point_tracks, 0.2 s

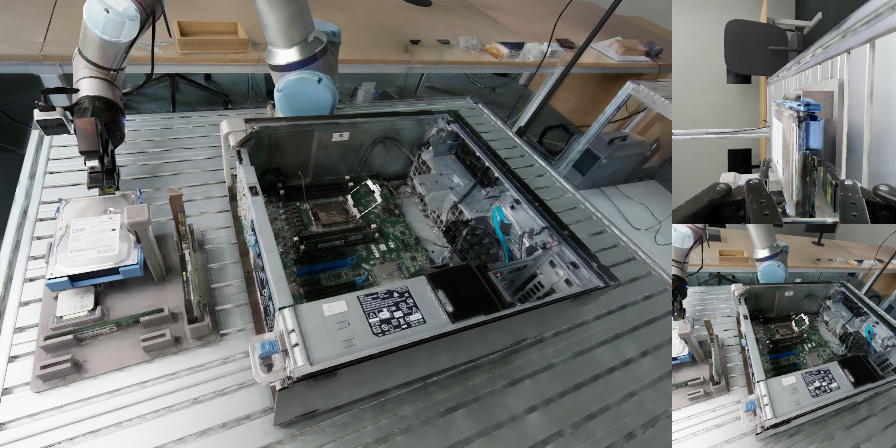R -370 -53 543, 30 86 -42, -23 49 84, 46. Camera 501, 17 -65 -74
0: (101.2, 134.0, 0.593)
1: (94.3, 178.2, 0.515)
2: (108.9, 202.1, 0.571)

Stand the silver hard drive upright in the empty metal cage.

0: (101.4, 135.6, 0.596)
1: (94.3, 179.1, 0.517)
2: (108.7, 203.2, 0.572)
